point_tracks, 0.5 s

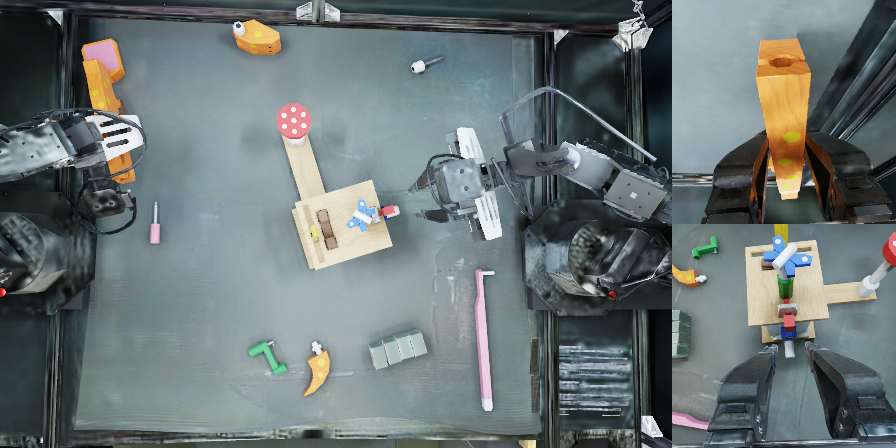R 119 -32 691, -72 22 66, -24 -97 7, 25. L -369 -150 788, -13 -20 97, -97 25 -7, 22. Camera 846, 6 -5 -100
0: (494.2, 178.4, 0.612)
1: (421.1, 217.0, 0.690)
2: (413.3, 187.2, 0.693)
10: (86.5, 134.8, 0.671)
11: (101.8, 136.6, 0.786)
12: (126.8, 130.8, 0.789)

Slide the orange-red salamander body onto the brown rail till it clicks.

0: (494.1, 178.5, 0.612)
1: (421.1, 217.3, 0.690)
2: (413.2, 187.2, 0.693)
10: (70.8, 127.0, 0.627)
11: (96.3, 128.5, 0.742)
12: (109.1, 125.6, 0.744)
